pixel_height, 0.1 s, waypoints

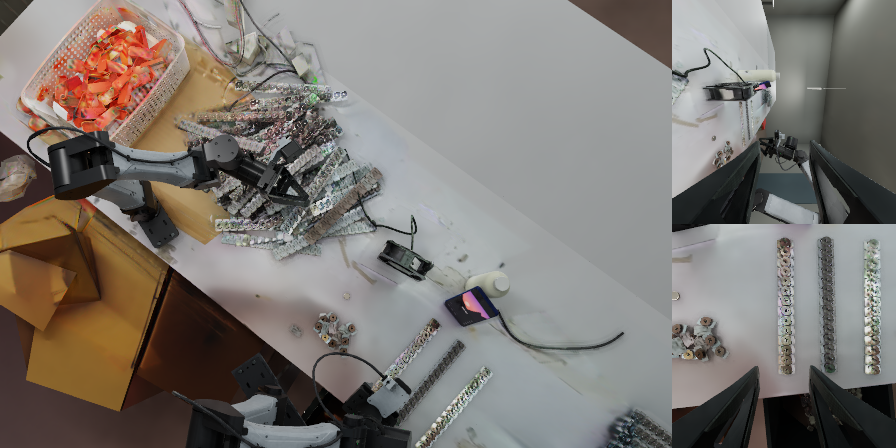R 93 1229 -188, 30 90 31, 74 -1 -68, 52. L -71 1097 232, 89 1 -46, 1 -100 1, 52. Camera 1323, 0 99 16, 100 0 0

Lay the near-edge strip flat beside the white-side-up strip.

R377395097501500502501 L303198227501500501499
